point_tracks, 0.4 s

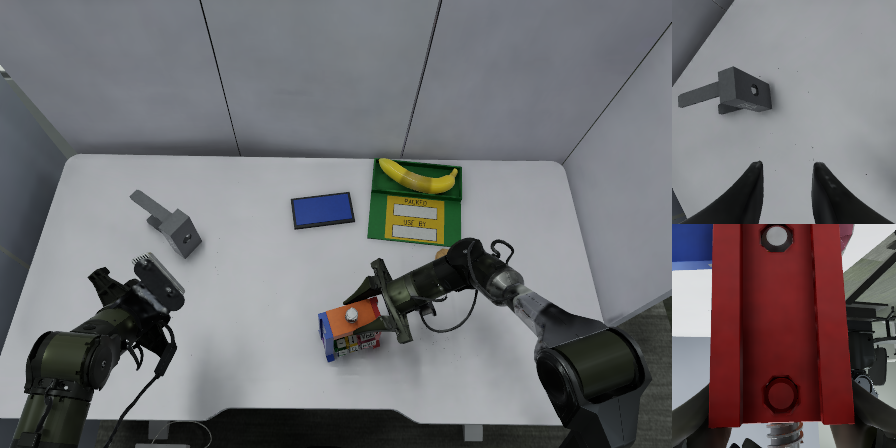R 33 161 830, -82 46 35, 29 85 -45, 46. L -267 109 712, 2 -15 99, 64 76 10, 27. Camera 952, 2 -46 -89
0: (416.0, 288.5, 0.788)
1: (349.4, 299.7, 0.845)
2: (361.1, 335.5, 0.815)
10: (117.8, 326.9, 0.593)
11: (166.5, 309.6, 0.715)
12: (145.1, 285.8, 0.710)

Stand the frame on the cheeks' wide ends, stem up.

0: (415.9, 288.9, 0.790)
1: (347.3, 292.9, 0.854)
2: (363.7, 343.5, 0.811)
10: (117.8, 327.0, 0.594)
11: (166.6, 309.6, 0.715)
12: (145.0, 285.8, 0.710)
